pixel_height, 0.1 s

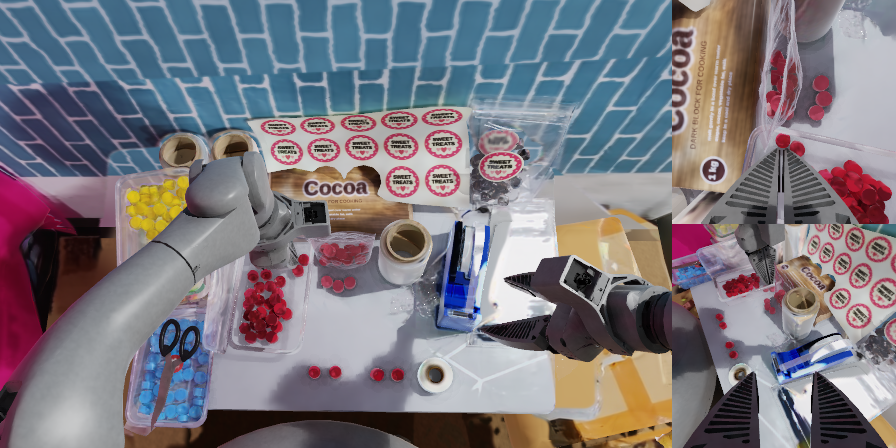R 201 788 174, -44 86 25, 50 0 87, 71. L -119 933 296, 9 100 3, 11 2 -99, 3. Base. Camera 954, -4 93 36, 100 4 0

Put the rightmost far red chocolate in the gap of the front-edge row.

R503307167500500500501 L291259021500500500499 B500500500
